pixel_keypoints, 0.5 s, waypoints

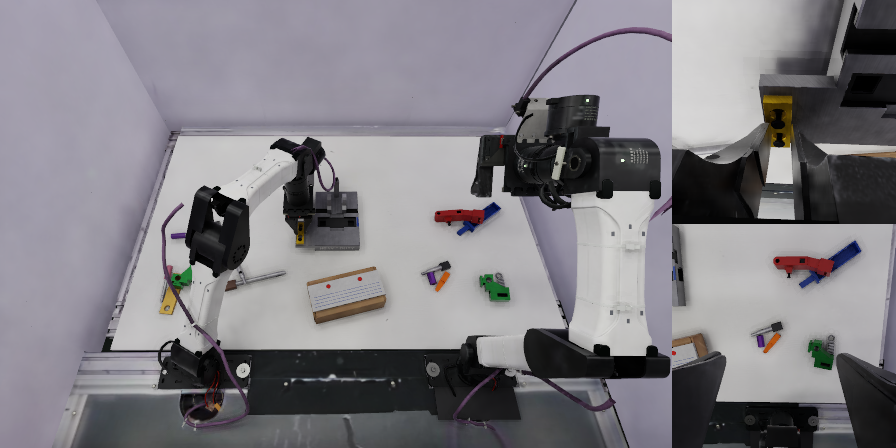R 313 -72 639, -1 -14 99, 100 0 0, 90. L -97 10 925, -2 53 85, 100 0 2, 20. Camera 853, 1 -51 -86

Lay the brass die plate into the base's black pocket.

R703447500 L460465490474504491453504490
